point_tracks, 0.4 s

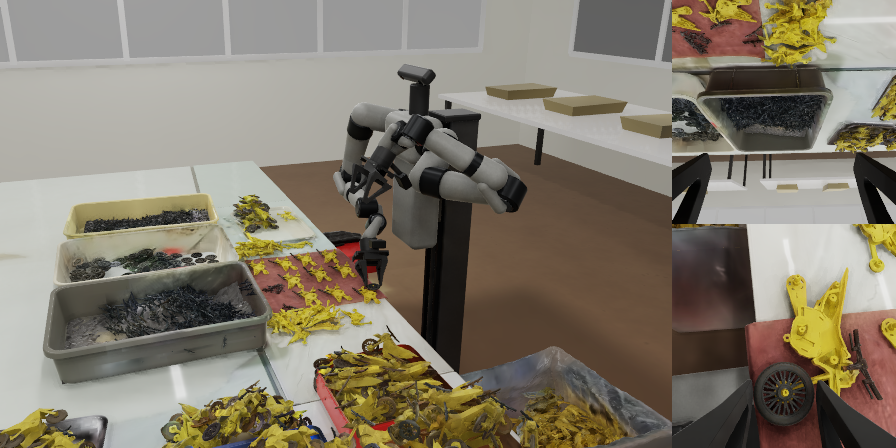R 111 174 1862, 9 92 -37, -98 1 -21, 41. L 63 -78 1639, -52 85 10, 33 31 -89, 89. Camera 825, 0 -94 -34
0: (369.0, 244.8, 1.907)
1: (383.2, 282.3, 1.869)
2: (363.5, 282.9, 1.856)
10: (384.6, 154.8, 1.628)
11: (368.1, 199.8, 1.590)
12: (352.8, 188.8, 1.688)

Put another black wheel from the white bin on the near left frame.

0: (369.1, 243.1, 1.905)
1: (385.0, 280.6, 1.868)
2: (361.7, 281.2, 1.853)
